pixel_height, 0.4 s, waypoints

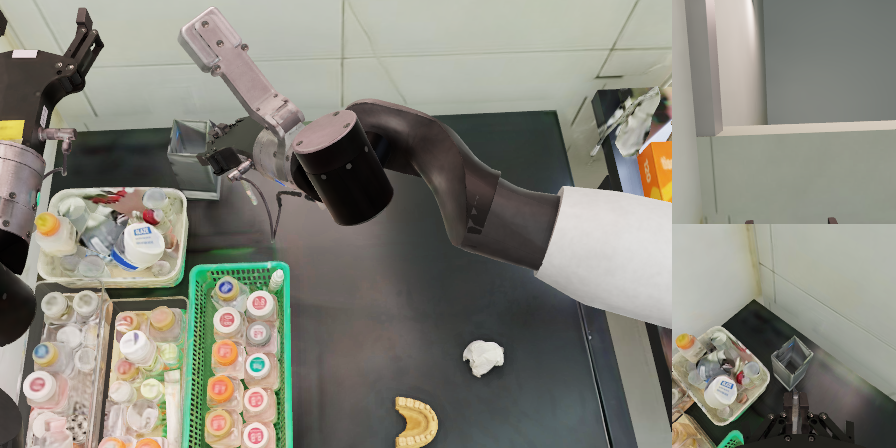R -129 644 430, -54 63 56, 72 0 70, 6. L -265 465 428, 0 -2 100, 100 0 0, 71. Camera 897, 0 90 44, 100 0 0

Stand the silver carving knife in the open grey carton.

R169072272525499525494 L040026431500500500500
